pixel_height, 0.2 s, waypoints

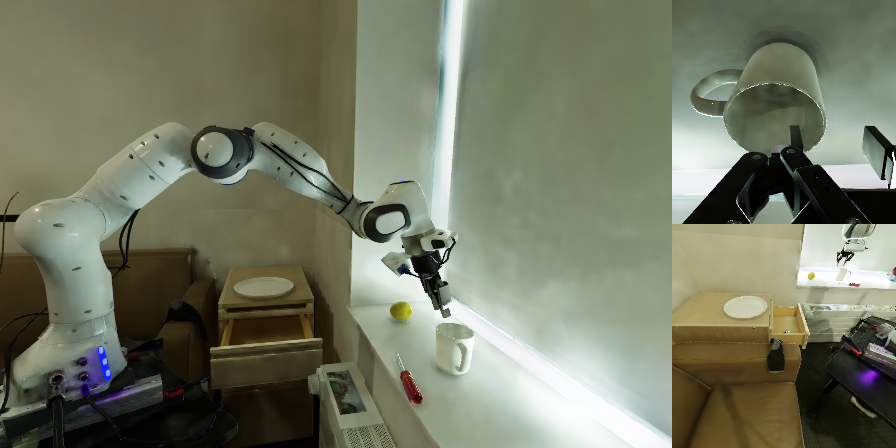R 279 334 815, 33 94 -1, -11 4 99, 49. Camera 520, 0 14 99, 100 -2 0

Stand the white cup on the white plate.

R449332125499498499501
